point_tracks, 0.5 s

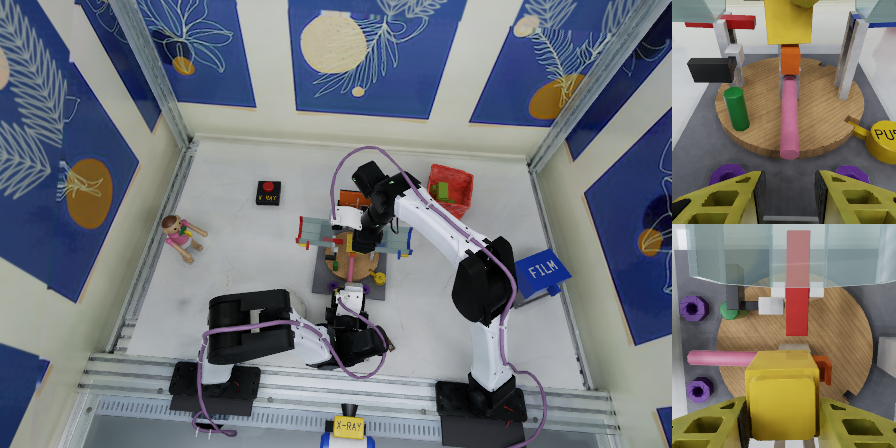R 54 44 949, -32 48 82, 10 -84 53, 31. L 33 170 944, 9 -64 76, 100 9 -4, 25. Camera 946, 2 -52 -85
0: (376.3, 218.2, 0.852)
1: (356.3, 249.9, 0.936)
2: (357.7, 232.6, 0.963)
10: (345.7, 331.3, 0.852)
11: (357.8, 291.5, 0.943)
12: (340.1, 289.7, 0.944)

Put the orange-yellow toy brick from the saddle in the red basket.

0: (414.5, 184.8, 0.755)
1: (388.0, 215.6, 0.853)
2: (389.5, 200.4, 0.869)
